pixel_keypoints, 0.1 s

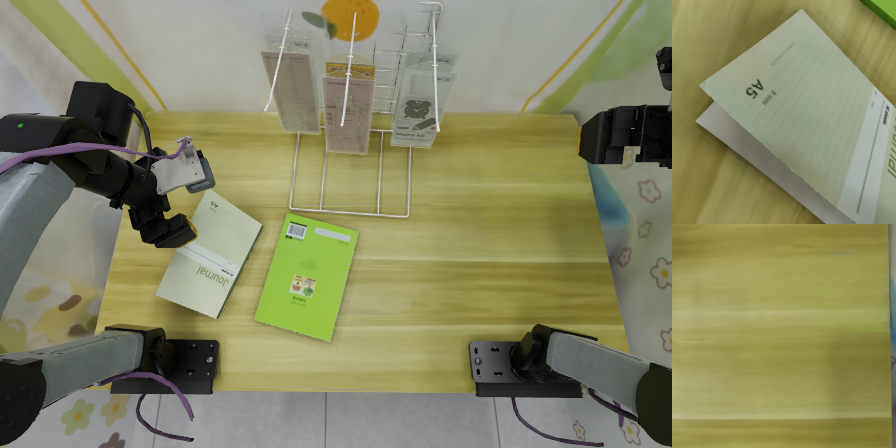R 379 -107 489, 1 -16 99, 100 1 -1, 93. L -254 -29 626, 30 24 92, 40 85 -35, 91. Camera 749, -2 -34 -94

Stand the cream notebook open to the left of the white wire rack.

R871366500 L279452493365511487334436493
